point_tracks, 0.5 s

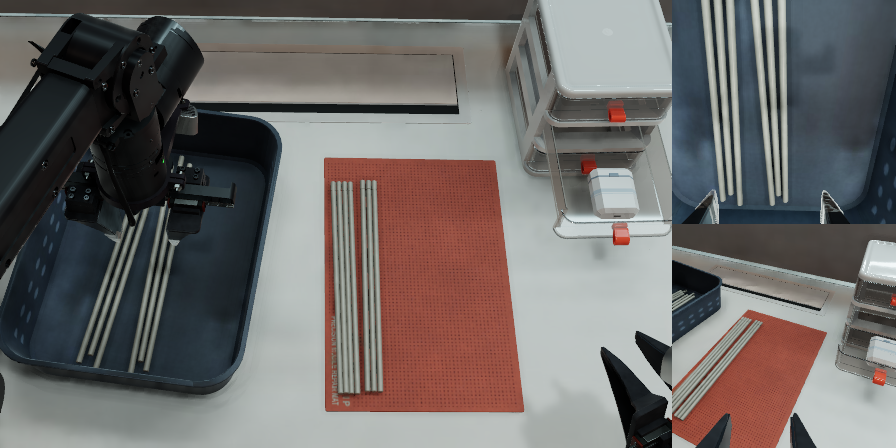R 229 102 691, -42 -60 68, 90 -35 25, 27. L -181 7 846, -7 49 87, 99 11 2, 49. Camera 861, 5 -49 -87
0: (744.3, 477.5, 0.609)
1: (605.7, 367.3, 0.685)
2: (655.5, 343.7, 0.697)
10: (129.9, 162.1, 0.742)
11: (182.5, 235.5, 0.847)
12: (110.0, 227.9, 0.845)

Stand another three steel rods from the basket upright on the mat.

0: (744.4, 477.4, 0.609)
1: (605.3, 367.3, 0.685)
2: (656.3, 343.3, 0.697)
10: (123.5, 160.4, 0.743)
11: (178.5, 237.1, 0.845)
12: (104.7, 228.6, 0.845)
